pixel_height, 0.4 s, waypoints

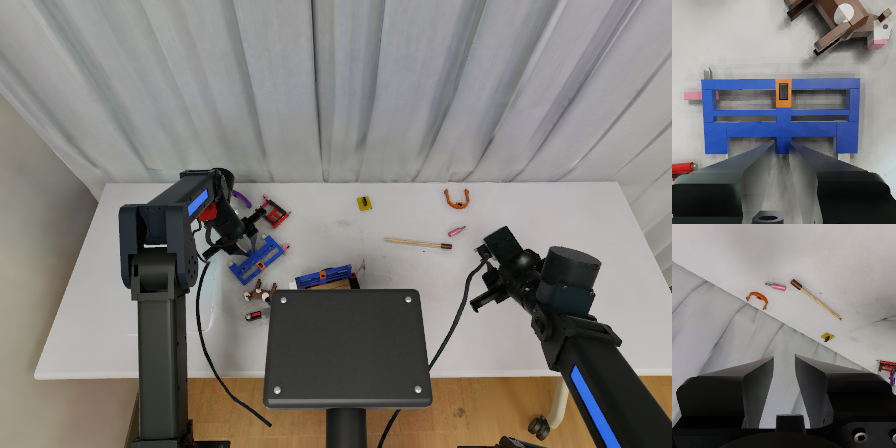R 292 641 312, -10 65 76, -85 34 -40, 20. L -207 836 431, 26 96 -12, -74 12 -66, 12. Camera 852, 0 85 52, 100 0 0

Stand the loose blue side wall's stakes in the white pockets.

R495264211501497497505 L249251023500501500488
